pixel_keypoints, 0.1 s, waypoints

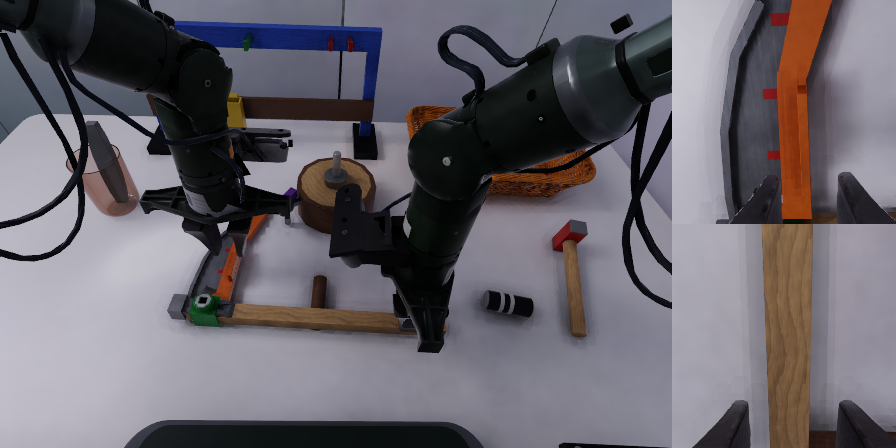R 84 98 432, -3 68 73, 5 -73 68, 37. L -137 25 466, -4 68 73, 100 4 1, 24. Camera 439, 3 -65 -76

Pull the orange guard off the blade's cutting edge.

R590544540571667534568610525 L376439539411544531381542531
